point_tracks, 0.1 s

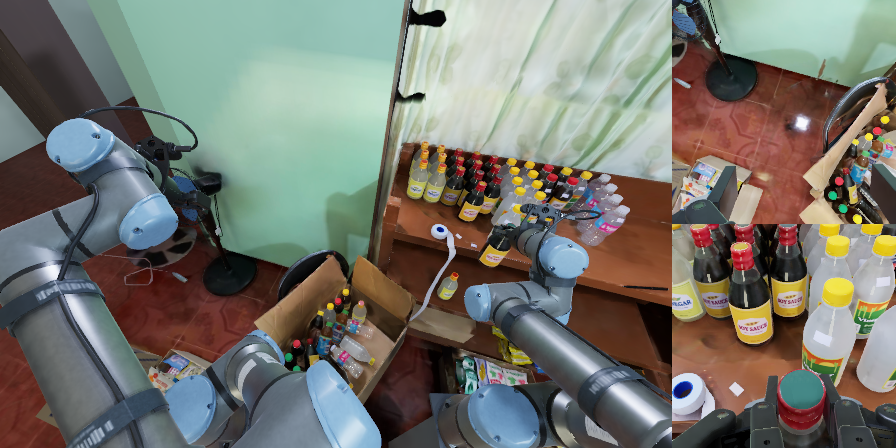R 525 16 855, 22 -18 96, 96 23 -18, 29. L -361 -34 685, -2 24 97, 100 1 2, 88. Camera 1237, 3 -68 -74
0: (525.0, 238.4, 0.740)
1: (499.7, 227.4, 0.859)
2: (516.9, 231.3, 0.850)
10: (159.1, 192.8, 0.569)
11: (210.3, 210.3, 0.686)
12: (165.9, 209.8, 0.684)

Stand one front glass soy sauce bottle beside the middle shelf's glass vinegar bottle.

0: (525.8, 260.3, 0.767)
1: (505.5, 247.6, 0.884)
2: (512.3, 249.1, 0.880)
